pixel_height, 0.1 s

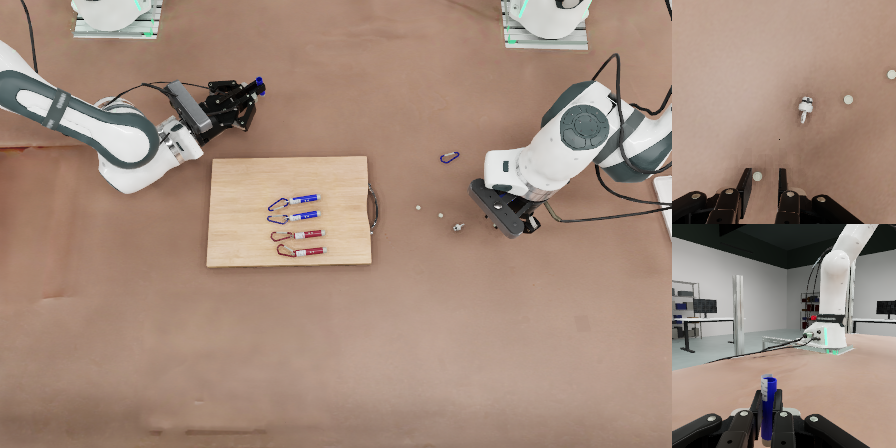R -161 943 618, 78 0 62, 62 1 -78, 13. L 332 1000 345, -9 99 -5, -60 -2 80, 26. Camera 1030, 0 95 32, 100 0 0

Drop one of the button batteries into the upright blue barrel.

R258087087500500500488 L502220020499496499499
